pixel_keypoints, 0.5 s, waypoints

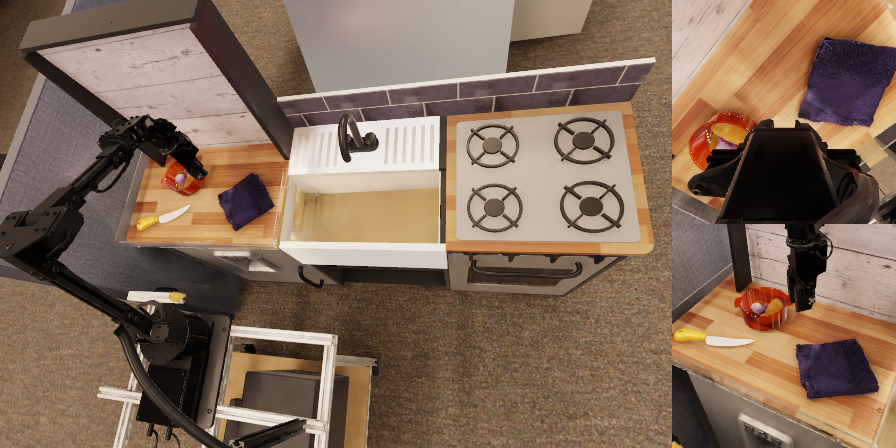R -289 -113 820, 31 36 88, 59 65 -48, 19. Camera 700, -28 -33 -90

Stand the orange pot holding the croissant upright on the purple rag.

R293355553333395543338408548
